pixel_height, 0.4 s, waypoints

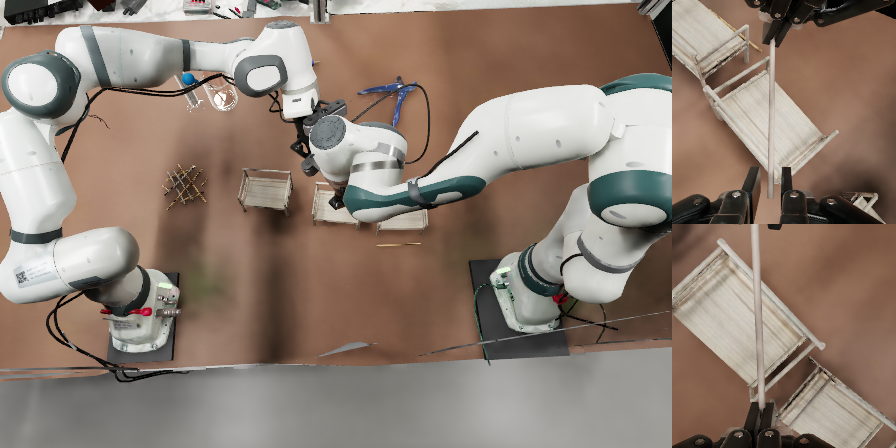R 51 969 417, 19 98 5, 73 -18 66, 4. L -40 967 522, 21 85 -48, -74 -19 -65, 18. Camera 1145, 0 94 34, 100 0 0

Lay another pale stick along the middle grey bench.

R355199176500500500496 L321163176500500500482
